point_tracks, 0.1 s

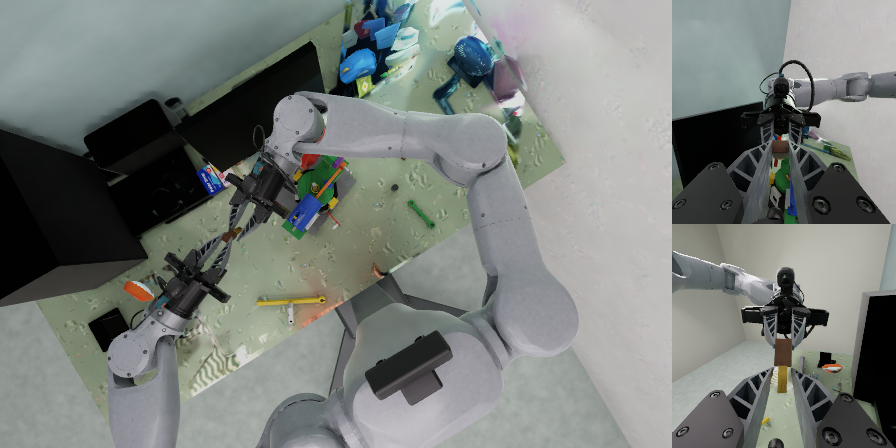R -194 18 815, -53 84 13, -82 -55 16, 18. L -207 30 794, 56 -82 13, 82 54 -17, 16. Camera 1154, 0 -4 -100
0: (267.8, 180.6, 0.800)
1: (243.9, 238.6, 0.812)
2: (228.6, 227.9, 0.818)
10: (188.2, 292.9, 0.779)
11: (234.1, 245.0, 0.791)
12: (219.4, 234.7, 0.797)

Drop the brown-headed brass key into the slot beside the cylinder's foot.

0: (270.4, 176.1, 0.799)
1: (246.4, 234.2, 0.811)
2: (231.1, 223.5, 0.817)
10: (187.9, 293.0, 0.779)
11: (230.5, 242.7, 0.792)
12: (222.2, 236.9, 0.796)
